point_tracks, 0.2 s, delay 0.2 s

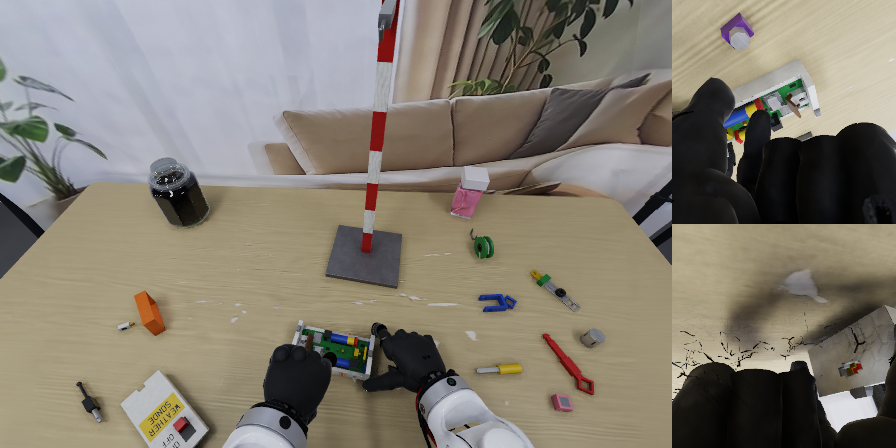R 89 263 587, -69 38 62, -20 72 -66, 71, tips -16 -94 213, 2 -189 207, -4 -128 129, 4 -129 100, 23 -132 101. L -40 265 490, 20 66 72, 2 -74 67, 24, tips -13 144 194, -2 168 185, -21 139 96, -6 135 87, 10 128 81. Camera 621, -1 -68 -74
0: (437.6, 353.0, 0.513)
1: (384.1, 337.4, 0.618)
2: (379.5, 385.8, 0.557)
3: (-0.016, -0.094, 0.213)
4: (0.002, -0.189, 0.207)
5: (-0.004, -0.128, 0.129)
6: (0.004, -0.129, 0.100)
7: (0.023, -0.132, 0.101)
10: (287.6, 364.6, 0.403)
11: (312.3, 374.2, 0.504)
12: (310.4, 404.3, 0.475)
13: (-0.013, 0.144, 0.194)
14: (-0.002, 0.168, 0.185)
15: (-0.021, 0.139, 0.096)
16: (-0.006, 0.135, 0.087)
17: (0.010, 0.128, 0.081)

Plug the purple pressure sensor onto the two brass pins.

0: (437.6, 353.0, 0.513)
1: (383.1, 348.0, 0.603)
2: (380.7, 373.4, 0.571)
3: (-0.017, -0.095, 0.213)
4: (0.001, -0.189, 0.207)
10: (277.2, 374.1, 0.406)
11: (306.9, 381.7, 0.506)
12: (305.7, 411.5, 0.477)
